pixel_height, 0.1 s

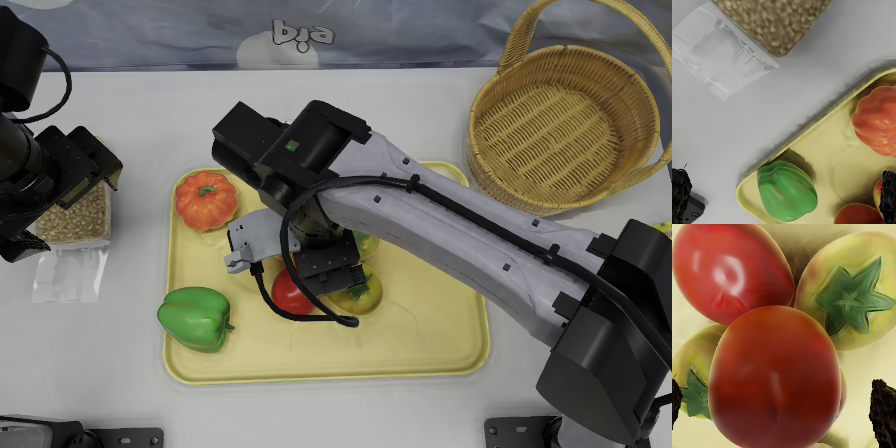R -11 617 179, 2 100 0, -29 1 96, 93. L -280 550 200, 1 100 0, 67 0 74, 94. Camera 721, 1 95 32, 100 -1 0

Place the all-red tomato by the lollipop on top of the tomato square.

R358236163500500500501 L075212171500500500499
